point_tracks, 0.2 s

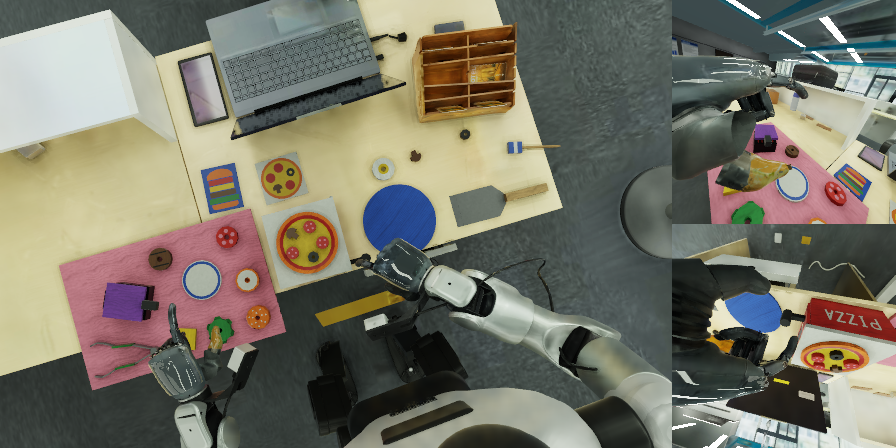R 84 109 1151, -35 11 93, -77 -59 -22, 67, tips 24 95 132, 19 169 137, 2 107 74, -20 110 78, -39 109 74. L -268 186 1064, 2 -70 71, 68 54 50, 96, tips 56 -84 126, 70 -188 119, 28 -105 68, 7 -114 72, -12 -119 68. Camera 1263, 0 -6 -100
0: (403.2, 275.3, 1.040)
1: (392.4, 288.6, 1.161)
2: (360.4, 264.4, 1.142)
3: (0.024, 0.095, 0.132)
4: (0.019, 0.169, 0.137)
5: (0.002, 0.107, 0.074)
6: (-0.020, 0.110, 0.078)
7: (-0.039, 0.109, 0.074)
10: (182.3, 376.8, 0.978)
11: (219.8, 333.9, 1.093)
12: (171.0, 306.9, 1.035)
13: (0.056, -0.084, 0.126)
14: (0.070, -0.188, 0.119)
15: (0.028, -0.105, 0.068)
16: (0.007, -0.114, 0.072)
17: (-0.012, -0.119, 0.068)

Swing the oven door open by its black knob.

0: (402.5, 273.9, 1.050)
1: (392.9, 288.0, 1.172)
2: (359.2, 262.4, 1.151)
3: (0.024, 0.096, 0.132)
4: (0.019, 0.168, 0.137)
